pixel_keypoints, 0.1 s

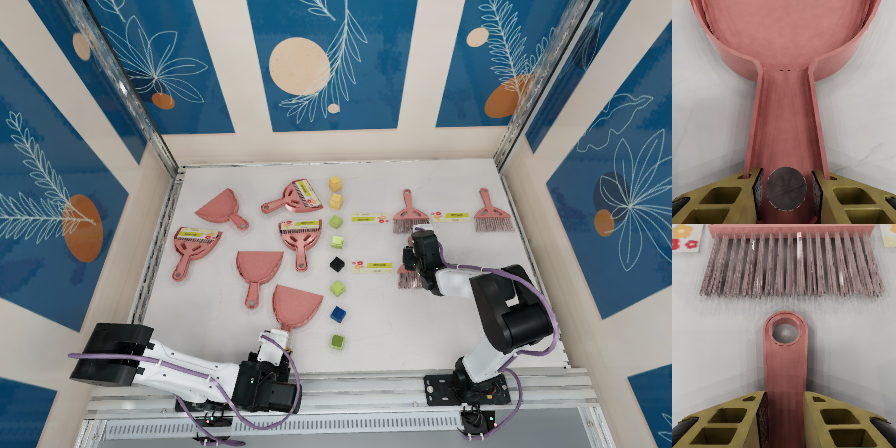R 236 82 1083, 1 -21 98, 100 -2 -1, 18. L -146 326 934, 17 -21 96, 97 21 -13, 23. Camera 974, -1 -55 -84

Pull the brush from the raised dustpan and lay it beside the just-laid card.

R588559500569541500588540500 L427731500457693498431683502
